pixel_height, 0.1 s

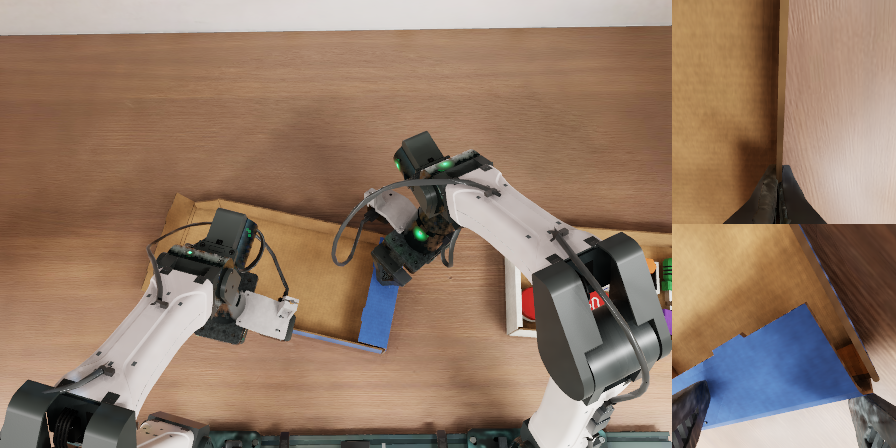R 90 839 246, -28 94 -19, 70 33 64, 78. L -164 849 166, 1 100 -1, -23 0 -97, 3. Camera 886, -1 94 35, 100 1 0

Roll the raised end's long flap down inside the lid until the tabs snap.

R403259047495528494480 L238319029498498502497
